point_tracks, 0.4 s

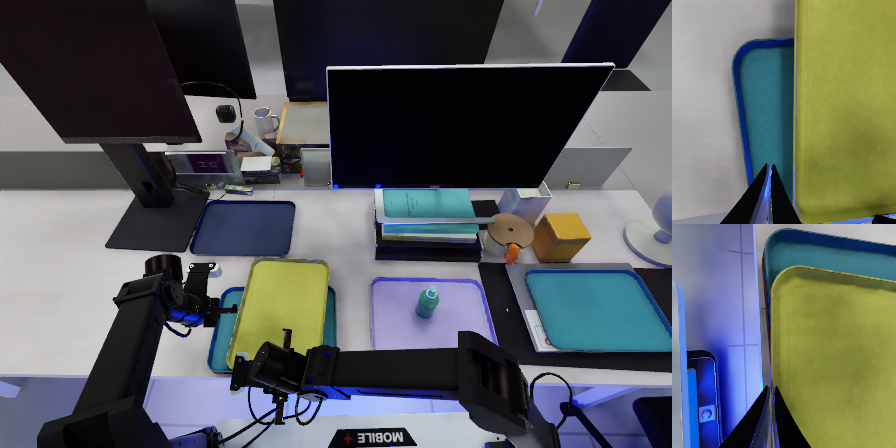R -139 321 732, -49 31 82, 7 -92 38, 2. L -272 208 767, 19 36 91, 98 -6 -18, 0. Camera 826, -2 -62 -78
0: (293.0, 376.0, 0.634)
1: (270.7, 378.2, 0.727)
2: (272.1, 367.2, 0.736)
10: (184.2, 309.0, 0.657)
11: (219.9, 315.9, 0.765)
12: (211.8, 316.0, 0.769)

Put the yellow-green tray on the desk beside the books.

0: (292.9, 375.2, 0.629)
1: (270.6, 383.3, 0.719)
2: (273.1, 361.6, 0.735)
